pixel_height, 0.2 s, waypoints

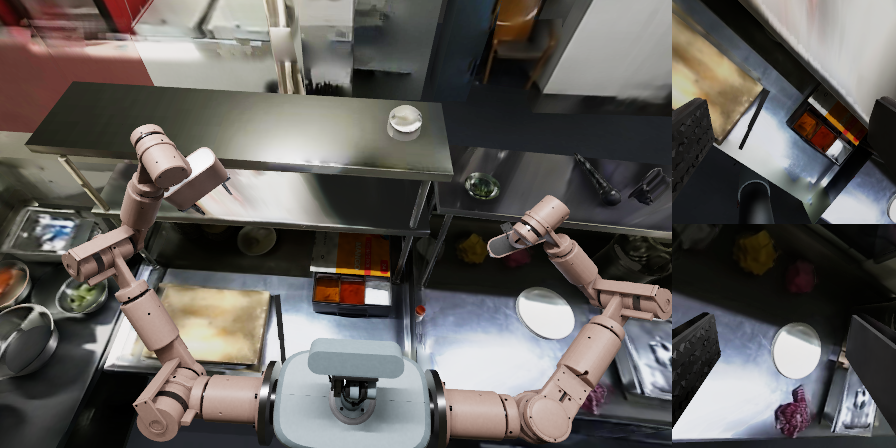R 532 941 570, 35 84 42, 88 -45 17, 68. L -333 750 598, 3 95 31, 78 -22 59, 82. Camera 1449, -1 82 57, 100 1 0

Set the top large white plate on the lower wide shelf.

R514255450499506489495 L214200699500500500500
